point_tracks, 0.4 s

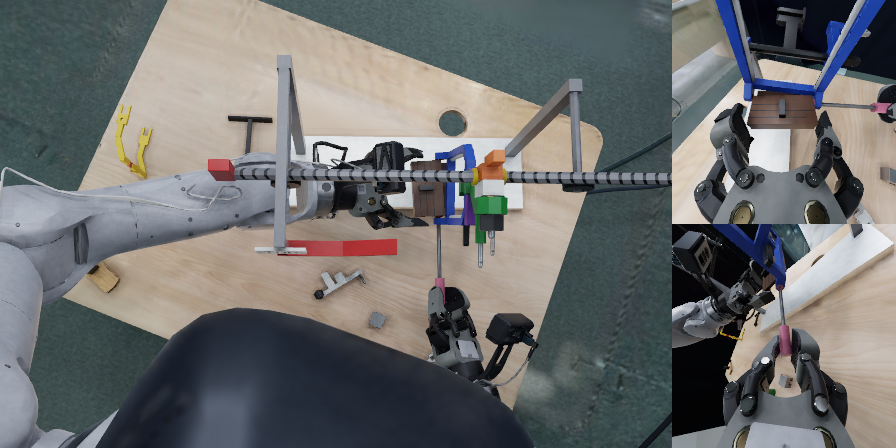R 155 103 989, -23 -90 38, 71 11 69, 15. L 129 -51 996, 95 -4 31, 7 99 -10, 92. Camera 1092, 0 -16 -99
0: (463.5, 371.4, 0.944)
1: (432.4, 292.3, 0.977)
2: (446.5, 293.2, 1.001)
10: (346.2, 191.9, 0.959)
11: (424.4, 226.9, 0.991)
12: (418.1, 153.4, 1.002)

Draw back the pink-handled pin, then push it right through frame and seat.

0: (465.7, 355.7, 0.938)
1: (439.2, 275.8, 0.972)
2: (447.2, 276.4, 0.986)
10: (350.1, 205.8, 0.958)
11: (426.7, 231.0, 0.989)
12: (424.6, 184.2, 0.998)
